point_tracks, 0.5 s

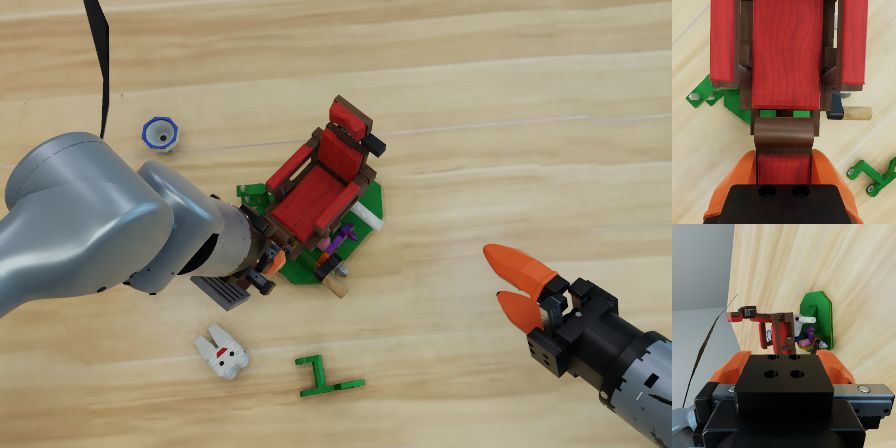R 146 48 521, -54 -45 71, 35 65 68, 63. L -79 27 643, 18 11 98, 77 60 -21, 36. Camera 756, 0 -30 -95
0: (622.3, 363.0, 0.436)
1: (494.0, 248.9, 0.493)
2: (509.2, 304.7, 0.549)
10: (221.8, 240.4, 0.526)
11: (282.1, 265.0, 0.637)
12: (243.8, 233.8, 0.649)

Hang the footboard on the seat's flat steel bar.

0: (622.3, 362.8, 0.436)
1: (494.0, 248.7, 0.493)
2: (509.2, 304.7, 0.549)
10: (225.5, 241.1, 0.532)
11: (278.3, 262.4, 0.646)
12: (249.9, 238.3, 0.654)
